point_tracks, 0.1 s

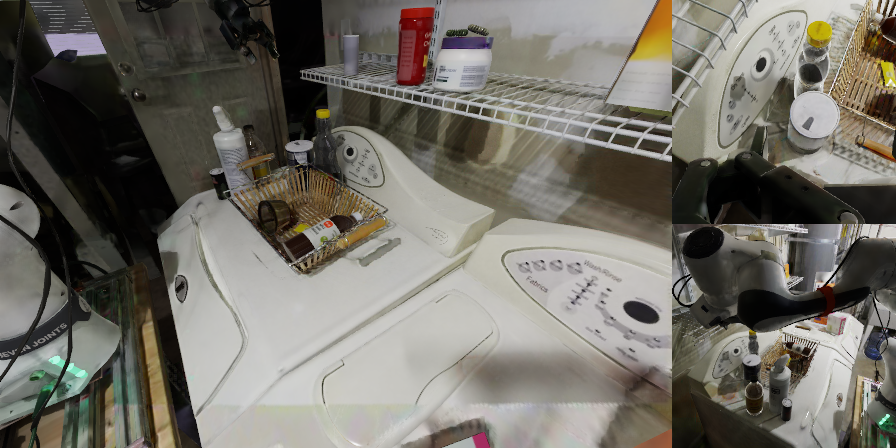R -185 -433 729, 56 79 25, -47 55 -69, 88. Camera 437, -4 -80 -60
0: (237.5, 17.2, 0.698)
1: (279.1, 58.7, 0.766)
2: (252.9, 64.5, 0.692)

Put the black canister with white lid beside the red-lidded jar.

0: (245.3, 41.1, 0.735)
1: (285.2, 77.9, 0.784)
2: (255.4, 84.9, 0.718)
